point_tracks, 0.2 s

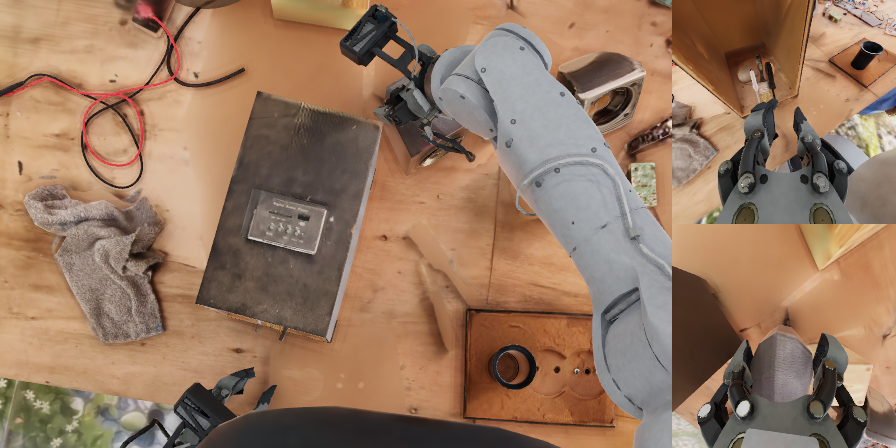R 87 -179 991, -33 -13 94, 64 -76 12, 87. L -95 199 911, 59 -64 50, 77 63 -11, 20. Camera 1054, 0 -18 -98
0: (442.2, 86.0, 0.879)
1: (375.5, 119.5, 0.984)
2: (425.8, 61.1, 0.997)
10: (192.3, 463.2, 0.851)
11: (271.4, 396.1, 0.909)
12: (246.5, 374.9, 0.913)

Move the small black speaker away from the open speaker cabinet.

0: (453.7, 103.7, 0.873)
1: (395.4, 121.9, 0.981)
2: (428.8, 86.9, 0.989)
10: (198.5, 460.9, 0.846)
11: (282.3, 400.6, 0.904)
12: (258.7, 376.4, 0.909)
